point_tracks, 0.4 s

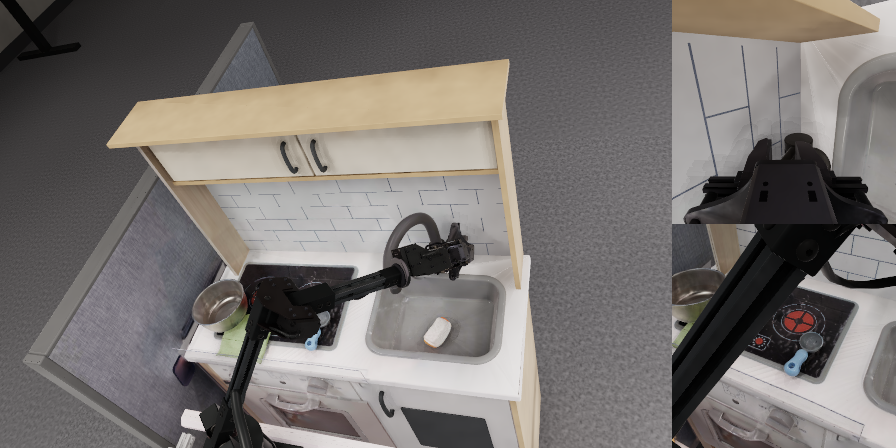R 228 44 1023, 40 -7 91, -1 100 8, 21. Camera 952, -31 -64 -70
0: (444.5, 255.8, 0.913)
1: (459.2, 236.8, 1.021)
2: (458.7, 259.0, 1.025)

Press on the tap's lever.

0: (439.2, 248.3, 0.918)
1: (453.6, 229.4, 1.026)
2: (453.8, 250.9, 1.030)
